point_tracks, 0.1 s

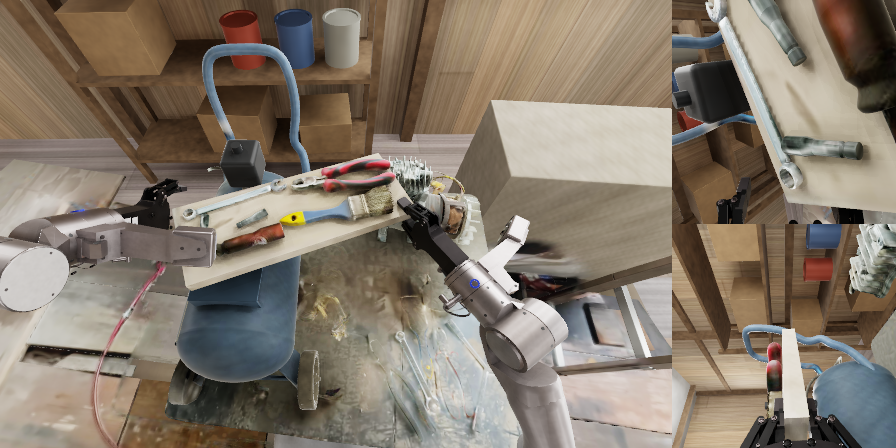R 119 -27 538, -54 -70 47, 1 55 84, 19. L -273 -22 526, 14 -21 97, -13 97 23, 70. Camera 800, -2 -54 -84
0: (451.4, 259.5, 0.482)
1: (404.9, 201.9, 0.522)
2: (401.0, 214.9, 0.554)
10: (122.2, 225.9, 0.409)
11: (178.4, 235.9, 0.536)
12: (179.3, 185.3, 0.515)

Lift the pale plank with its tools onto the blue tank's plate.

0: (440.5, 261.1, 0.478)
1: (392.4, 206.4, 0.523)
2: (390.7, 212.9, 0.540)
10: (113.4, 230.7, 0.409)
11: (172.4, 239.1, 0.535)
12: (172.6, 188.5, 0.514)
